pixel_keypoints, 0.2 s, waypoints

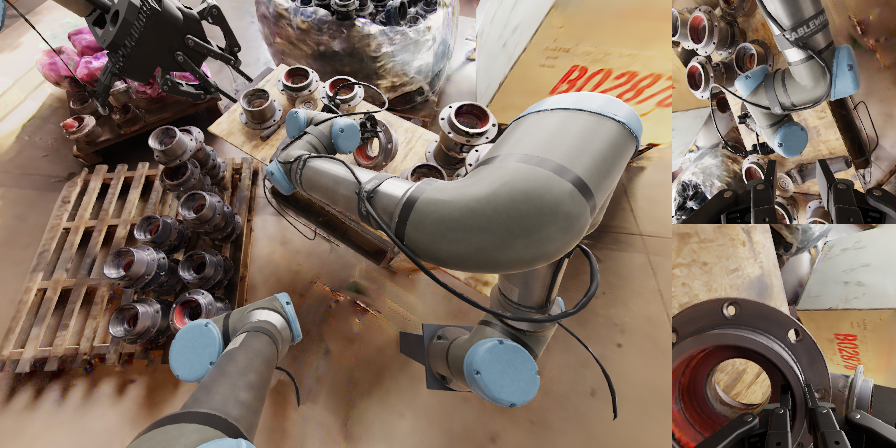R 132 -302 779, 74 -21 64, 42 -59 -69, 15. L -164 -231 393, 45 9 89, -73 62 31, 38. Camera 762, -3 -38 -92

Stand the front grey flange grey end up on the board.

R514361500538366493542358506 L321203500393311498411274502
